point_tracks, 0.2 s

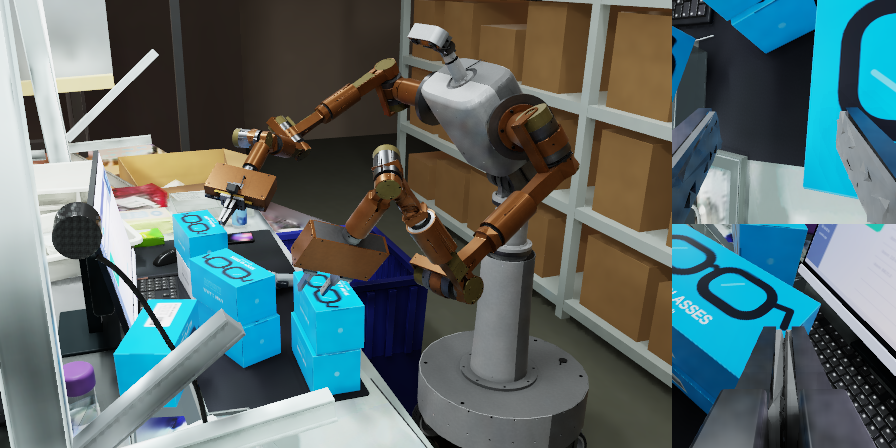R -263 -11 1612, -29 73 -62, -96 -24 17, 0. L -43 119 1319, -46 64 61, 87 21 44, 40. Camera 1279, 0 -94 -34
0: (242.8, 183.6, 1.686)
1: (227.4, 220.2, 1.610)
2: (219.4, 218.1, 1.614)
10: (342.8, 247.4, 1.246)
11: (327.3, 289.1, 1.332)
12: (299.4, 283.9, 1.306)

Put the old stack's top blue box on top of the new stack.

0: (242.8, 183.6, 1.686)
1: (227.5, 220.2, 1.610)
2: (219.3, 218.1, 1.614)
10: (311.6, 237.2, 1.282)
11: (302.7, 279.5, 1.369)
12: (275.0, 278.6, 1.339)
